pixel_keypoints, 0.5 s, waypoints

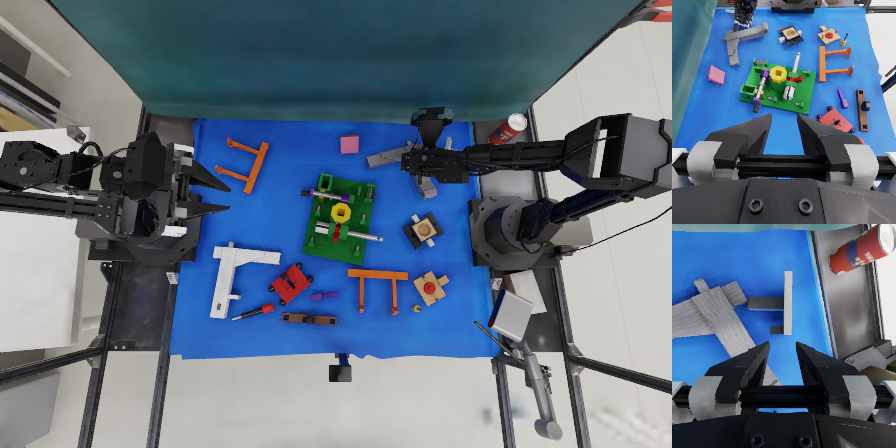R 276 -164 762, 51 -18 84, 86 12 -49, 29. L -206 -48 523, 80 10 59, 2 98 -20, 28. Camera 801, 2 -21 -98

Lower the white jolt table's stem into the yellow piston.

R594408496593407498616407492 L313443488389482488391441490
